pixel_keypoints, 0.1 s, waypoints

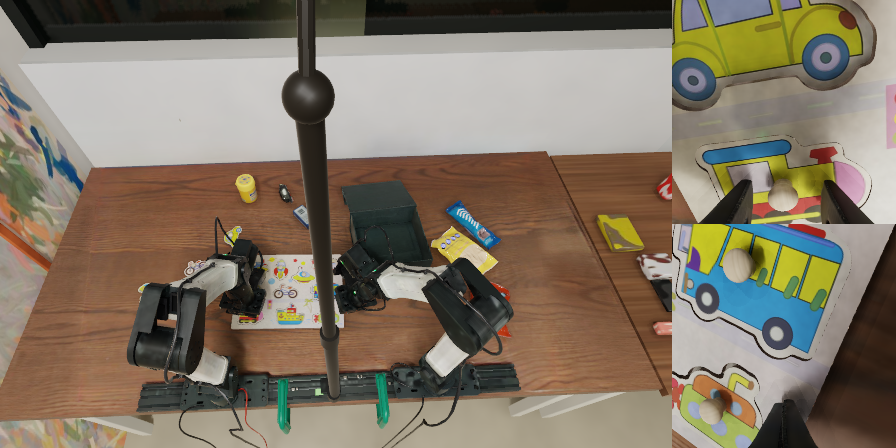R 16 218 1036, -42 45 79, 86 -6 50, 0. L -229 233 1025, 1 57 82, 98 14 -11, 31. Camera 997, 0 -57 -82

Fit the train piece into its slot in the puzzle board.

R529604502506627502512625502 L402588476422621478400616479
